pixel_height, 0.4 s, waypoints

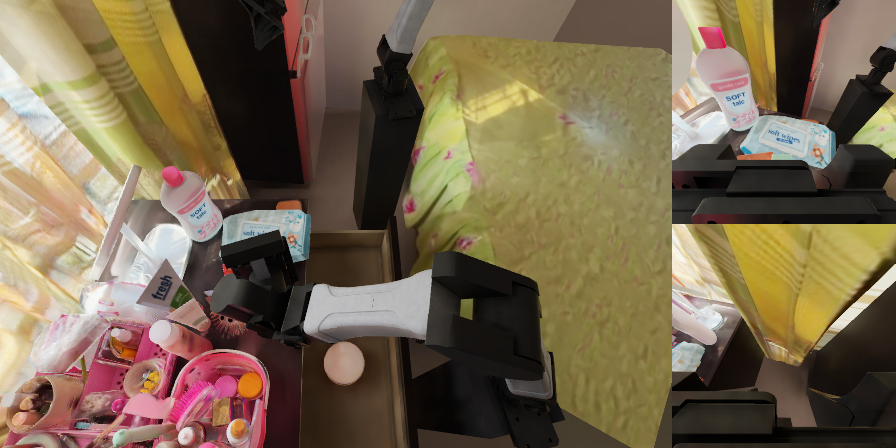R -167 486 729, -71 69 -16, -22 0 98, 74. L -137 652 270, -28 39 88, 95 -1 31, 50. Camera 714, 0 88 47, 100 0 0

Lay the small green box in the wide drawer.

R259034228500500500500 L265261063500498500493
